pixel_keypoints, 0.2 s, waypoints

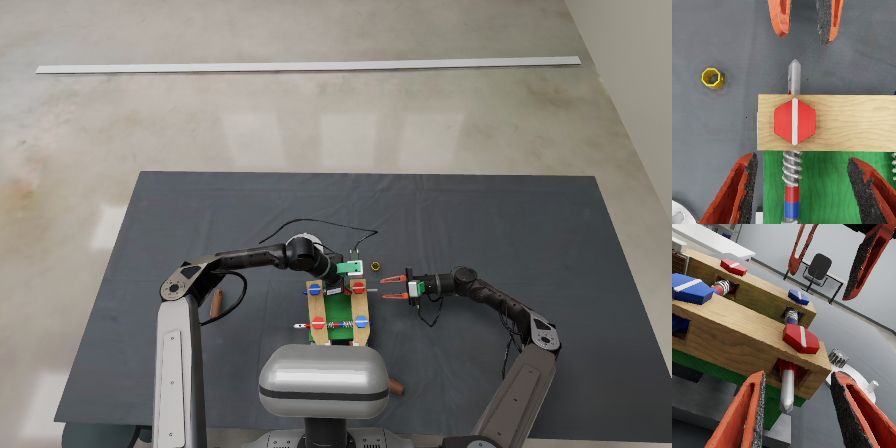R 147 189 1123, -99 9 4, -9 -99 7, 35. L 32 167 1085, 51 41 75, 3 87 -50, 49. Camera 1212, -2 -50 -87

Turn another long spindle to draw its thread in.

R590593507550609506549586506 L489567500512607498511569502
